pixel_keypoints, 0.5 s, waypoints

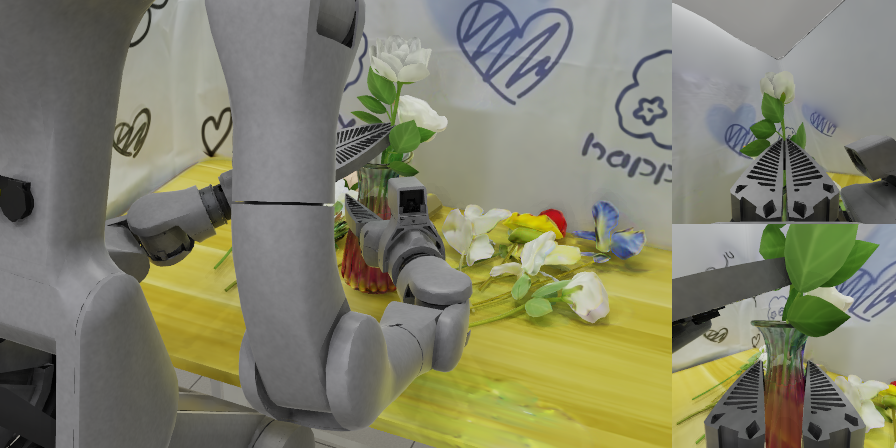R 60 -35 1327, -18 -39 90, 98 -9 16, 74. L 71 -125 1231, 92 -39 9, 34 63 -70, 0. Camera 744, 0 -88 -48

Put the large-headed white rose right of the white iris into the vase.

R560513500511469500569461500 L471426507553384507547371507
